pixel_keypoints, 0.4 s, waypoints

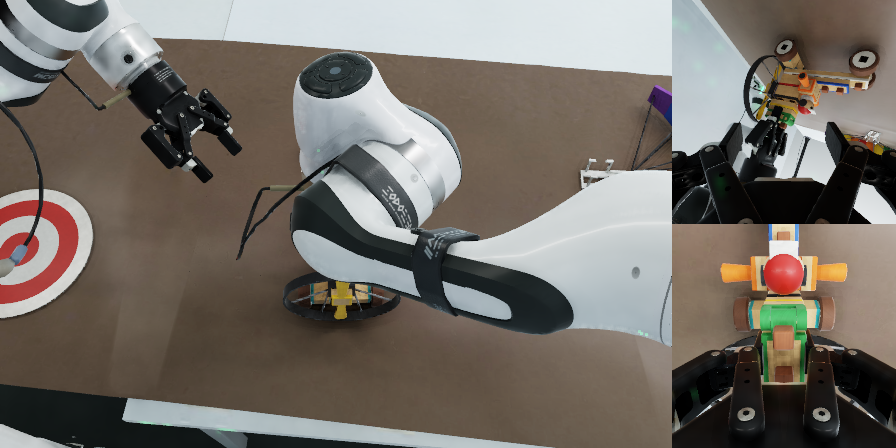R 7 38 784, 1 51 86, 100 -1 0, 32. L -166 -87 786, 64 73 25, 37 -57 73, 80. Camera 859, -1 -49 -87

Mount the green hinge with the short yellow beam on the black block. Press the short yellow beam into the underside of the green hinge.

R505479512498544510512543510 L331317500405389498371437502
